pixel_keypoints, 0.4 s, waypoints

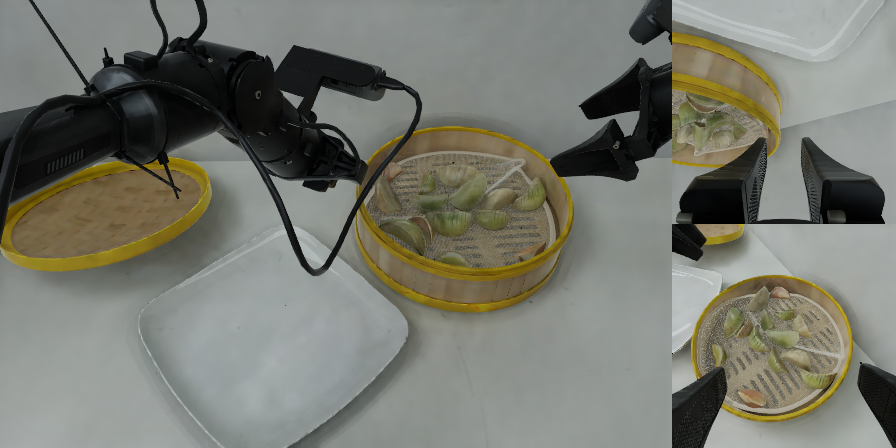R 253 -95 577, -62 20 76, 52 -62 59, 100. L -19 -58 606, 29 18 94, -88 -33 33, 27. Camera 531, -2 -70 -72

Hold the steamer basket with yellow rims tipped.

R859301546724413529746322531 L461374533482421525516437528
